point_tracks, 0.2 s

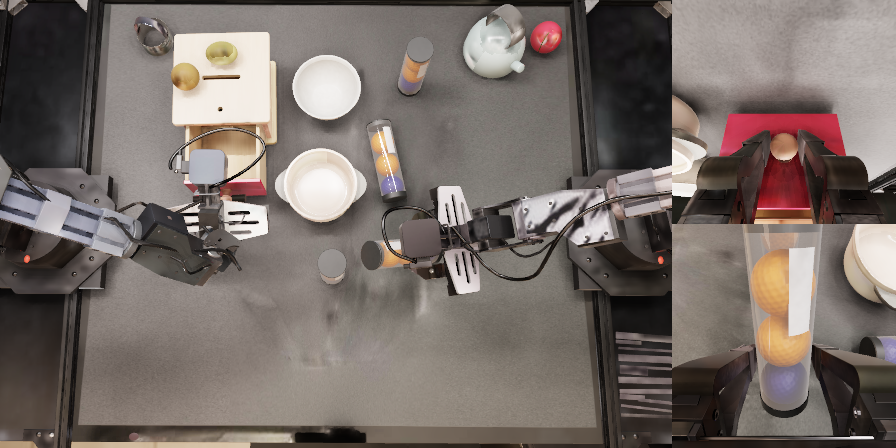R 115 42 863, -55 21 81, -15 -98 15, 41. L -174 -38 911, -2 -42 91, -100 3 -1, 23. Camera 943, 0 -18 -98
0: (471.3, 236.9, 0.766)
1: (416.0, 272.1, 0.858)
2: (409.1, 232.4, 0.867)
10: (213.7, 232.6, 0.802)
11: (213.2, 200.5, 0.910)
12: (240.2, 199.8, 0.911)

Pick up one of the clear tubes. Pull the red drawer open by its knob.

0: (472.9, 250.4, 0.768)
1: (404.2, 274.8, 0.846)
2: (401.4, 261.5, 0.849)
10: (214.2, 234.6, 0.800)
11: (221.2, 202.1, 0.909)
12: (233.8, 201.8, 0.909)
